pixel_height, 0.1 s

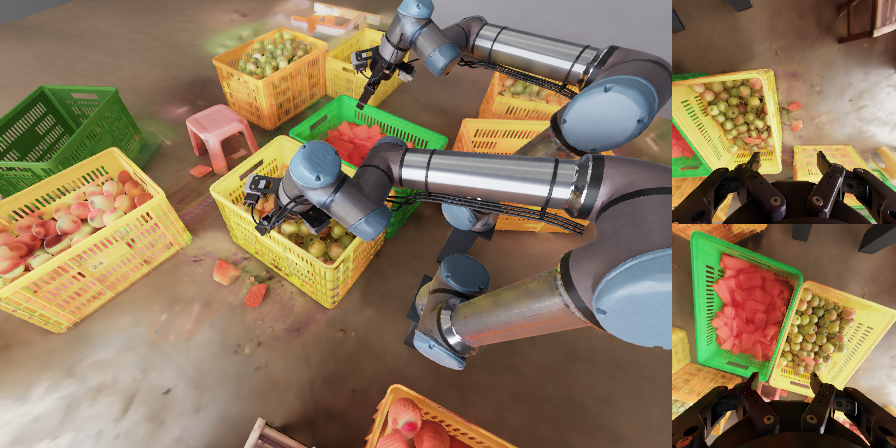R 89 548 915, -36 91 20, -36 7 -93, 81. L -138 599 467, -36 87 32, -67 -1 -74, 88. Camera 1191, 0 80 60, 100 0 0

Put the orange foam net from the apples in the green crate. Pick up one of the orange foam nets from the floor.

R336120582504485488493 L262245494501527500500
